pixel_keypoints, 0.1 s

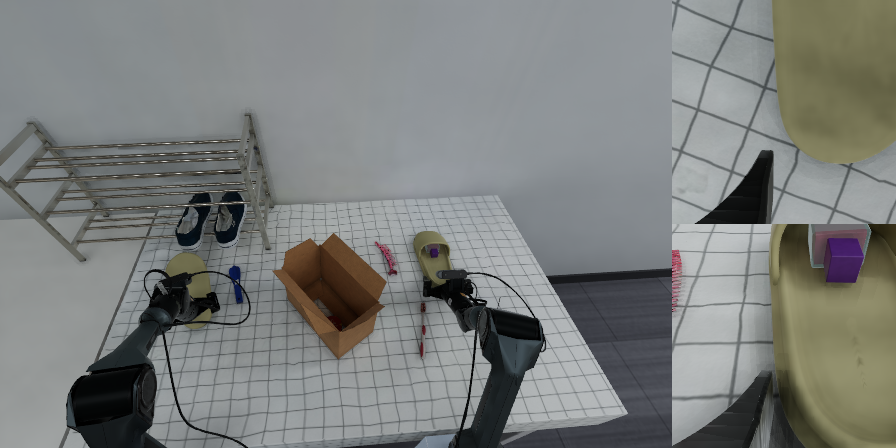R 341 181 1063, -6 -31 95, 100 -4 5, 98. L -398 251 909, -17 39 90, 90 -31 31, 99. Camera 926, 1 -67 -74

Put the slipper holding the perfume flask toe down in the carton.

R619610503584583502622580503 L348624500381621502334647499
